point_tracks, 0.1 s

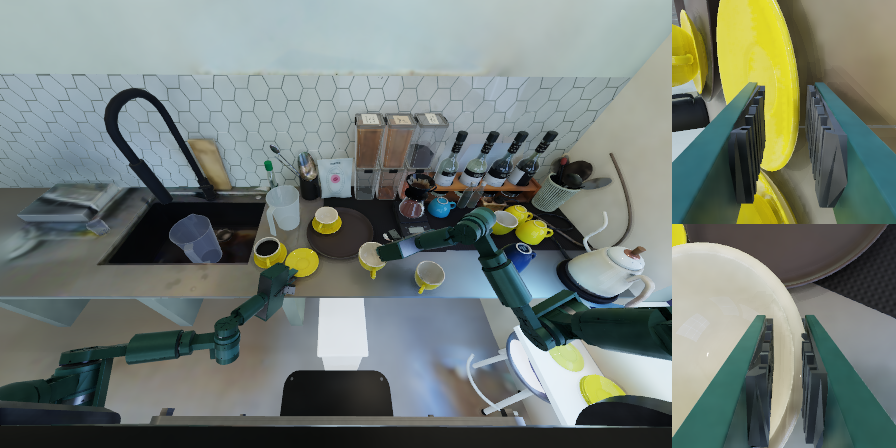R 152 89 745, -44 24 87, 84 -22 49, 11. L -154 181 804, 36 -21 91, -23 93 30, 20. Base. Camera 747, 0 -66 -75
0: (407.8, 245.2, 0.641)
1: (378.3, 252.1, 0.737)
2: (385.3, 249.5, 0.752)
10: (272.3, 290.8, 0.694)
11: (292.0, 279.5, 0.809)
12: (293.9, 269.9, 0.798)
base: (0.000, 0.000, 0.000)

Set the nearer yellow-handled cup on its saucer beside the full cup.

0: (407.7, 245.2, 0.641)
1: (379.5, 251.7, 0.740)
2: (384.0, 250.0, 0.750)
10: (272.4, 290.8, 0.694)
11: (292.0, 279.5, 0.809)
12: (293.9, 269.9, 0.797)
